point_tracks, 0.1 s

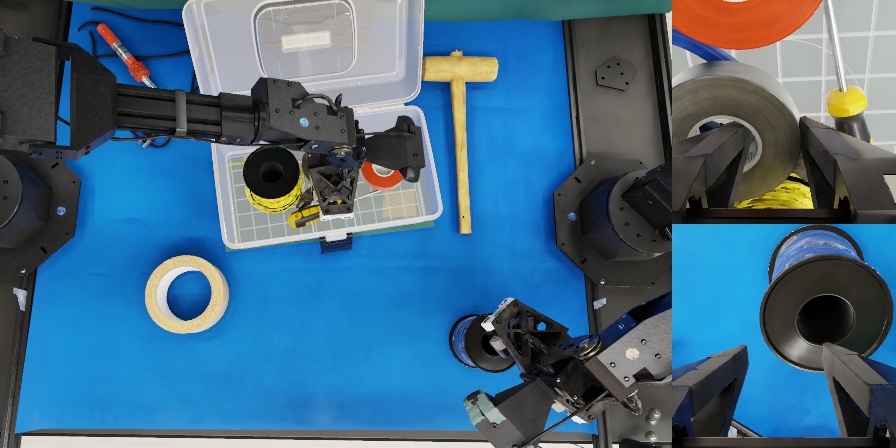R 238 170 664, -4 20 98, -68 -72 12, 41. L -12 -67 791, -7 19 98, 9 98 -19, 25. Camera 793, 5 -20 -98
0: (563.3, 360.3, 0.547)
1: (536.3, 372.3, 0.661)
2: (502.5, 337.2, 0.668)
10: (332.9, 155.3, 0.674)
11: (329.4, 194.5, 0.787)
12: (326.8, 166.6, 0.796)

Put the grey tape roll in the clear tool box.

0: (562.3, 364.1, 0.546)
1: (535.6, 374.9, 0.660)
2: (501.1, 339.6, 0.667)
10: (333.1, 151.5, 0.668)
11: (330.7, 183.7, 0.784)
12: (329.4, 171.2, 0.787)
